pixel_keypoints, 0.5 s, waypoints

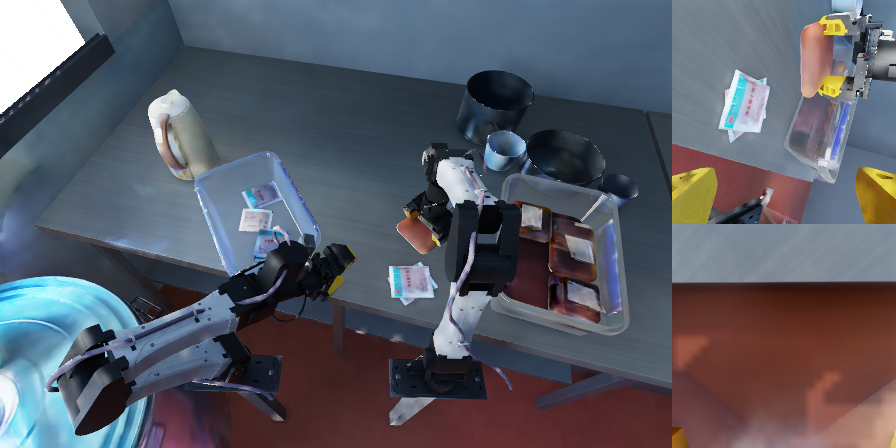R 232 12 948, 1 57 82, 59 66 -46, 71. L 19 98 807, 76 -13 63, 38 -70 -60, 72. Camera 890, -1 -56 -83

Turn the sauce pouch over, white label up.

R602463443580491449603526449 L489581558537532524529565532
